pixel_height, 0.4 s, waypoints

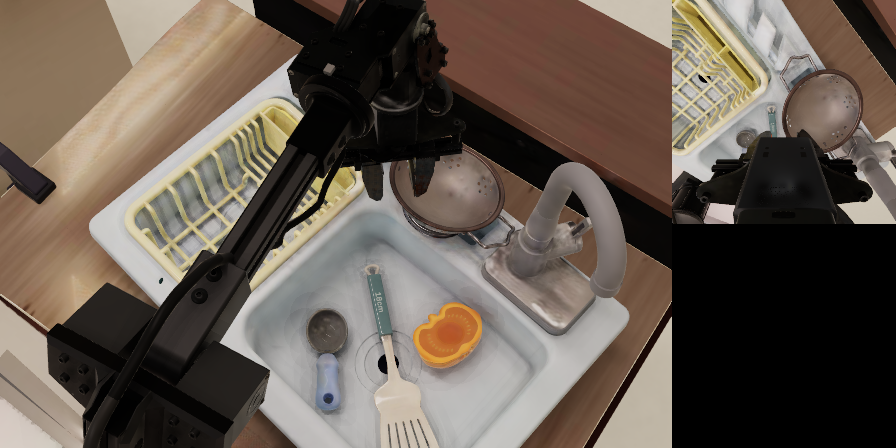R 47 587 324, 6 98 -16, 99 -4 11, 26. Camera 746, 0 90 44, 100 0 0

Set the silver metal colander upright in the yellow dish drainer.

R394175154501499499499
